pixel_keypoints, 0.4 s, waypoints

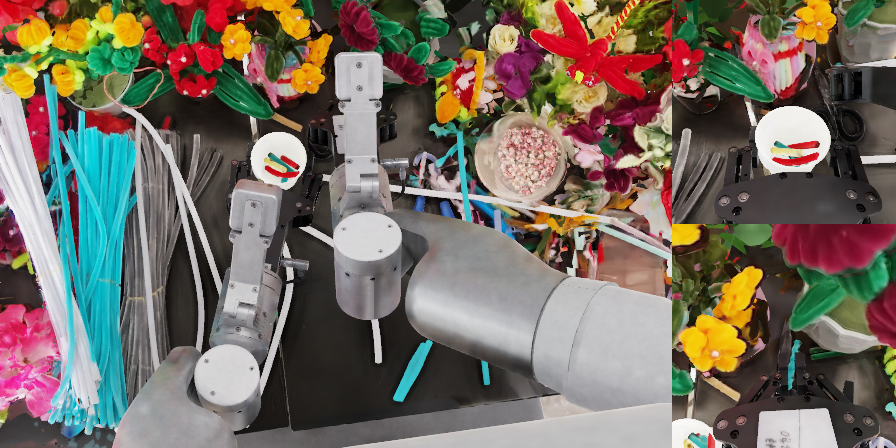R 15 -135 1034, -6 -69 72, 100 -6 2, 6. L -60 -64 1027, 15 -86 49, 99 16 -3, 54. Camera 1035, 0 -20 -98

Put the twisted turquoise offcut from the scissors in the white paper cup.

R511416432472363458491354460 L422558500476417500411402500
